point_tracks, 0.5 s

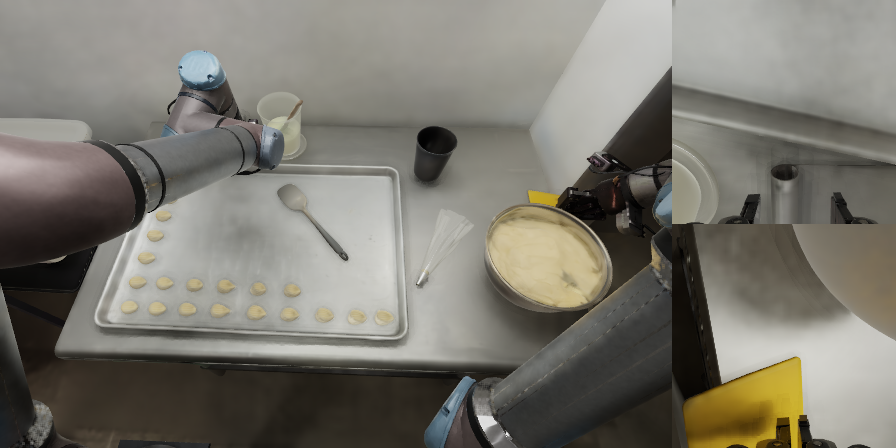R 520 -27 853, -44 23 87, -86 -38 -33, 7. L -262 -212 944, -6 20 98, -98 15 -9, 50. Camera 752, -1 -53 -85
0: (609.4, 197.9, 0.748)
1: (557.8, 215.0, 0.857)
2: (550.3, 210.6, 0.848)
10: (225.9, 121.5, 0.827)
11: (223.5, 145.3, 0.941)
12: (250.3, 141.8, 0.947)

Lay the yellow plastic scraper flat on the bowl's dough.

0: (633.7, 205.5, 0.761)
1: (571.5, 216.1, 0.859)
2: (566.7, 209.2, 0.841)
10: (226.0, 121.5, 0.827)
11: (223.5, 145.3, 0.941)
12: (250.3, 141.8, 0.947)
